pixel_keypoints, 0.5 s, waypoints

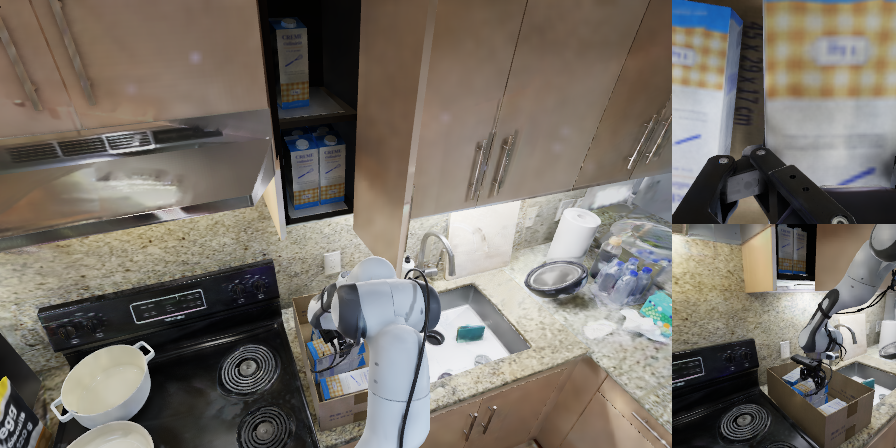R 3 446 1343, -13 84 52, -41 -53 74, 67. Camera 1198, -1 -82 -57

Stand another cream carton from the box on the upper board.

R507643491504686503499671481
